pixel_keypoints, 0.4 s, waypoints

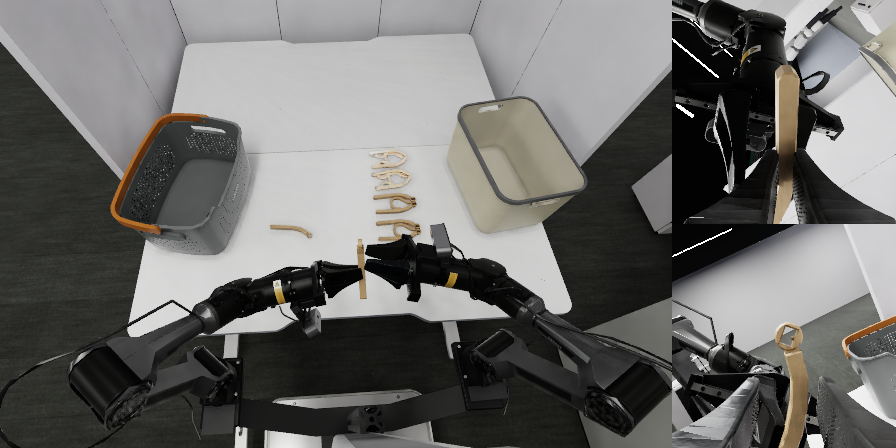R 67 62 683, -98 -18 -6, 6 -58 81, 34. L 37 94 706, 98 -22 0, -6 -27 96, 9. Camera 993, 0 -48 -88

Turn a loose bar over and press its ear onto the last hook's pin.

R596565501533561504533535498 L458594500518570494520576507
